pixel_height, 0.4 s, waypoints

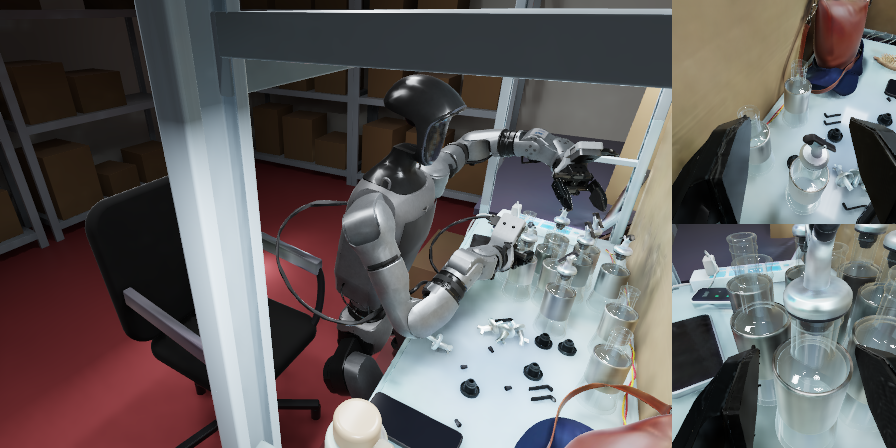R 408 479 797, 74 21 64, 65 2 -76, 51. L 483 340 728, -6 32 -95, -100 -2 6, 55. Camera 610, 0 46 89, 100 0 0

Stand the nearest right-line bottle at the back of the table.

R525251121499501500452 L586206270500500500501
